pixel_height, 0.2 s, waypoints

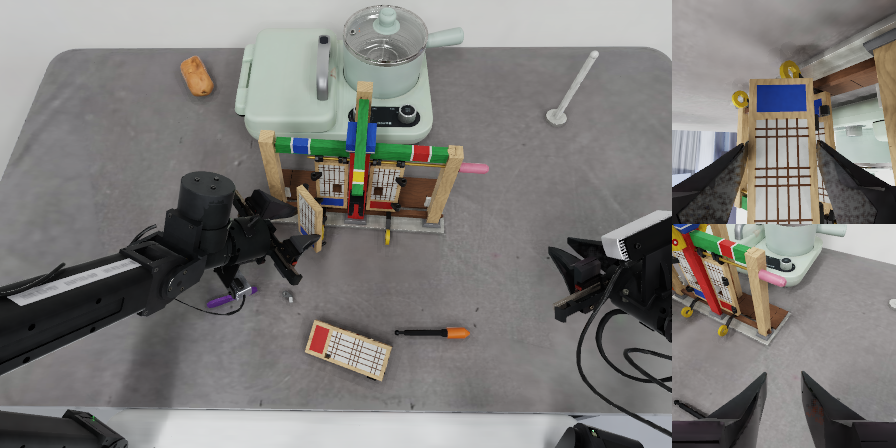R 282 500 243, -34 57 75, 91 0 42, 26. L -52 596 332, 67 56 50, -59 -1 81, 51. Camera 702, 0 87 49, 100 0 0

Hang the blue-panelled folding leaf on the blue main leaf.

R566250202500500500501 L312210114503502493487
